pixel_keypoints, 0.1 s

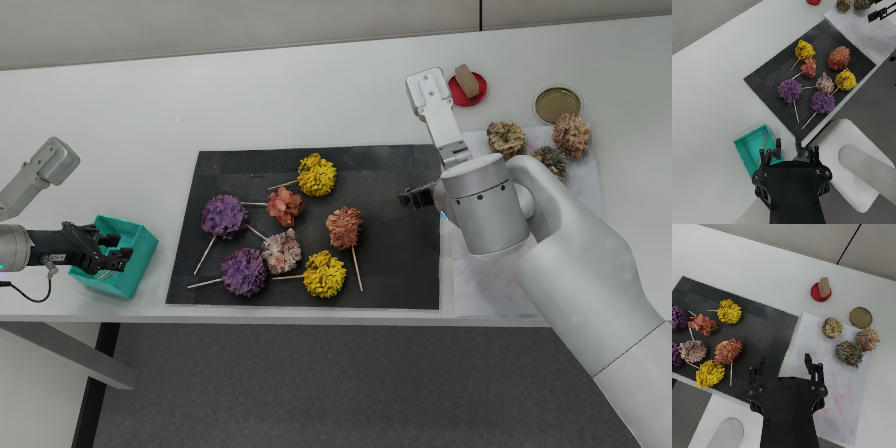R 135 -52 847, -1 -15 99, 93 -36 -4, 70. L -304 32 886, 58 3 82, 68 54 -50, 27. Camera 853, -19 -44 -88

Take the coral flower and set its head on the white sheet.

R564485506517490504583447507 L216564494313560483292534490
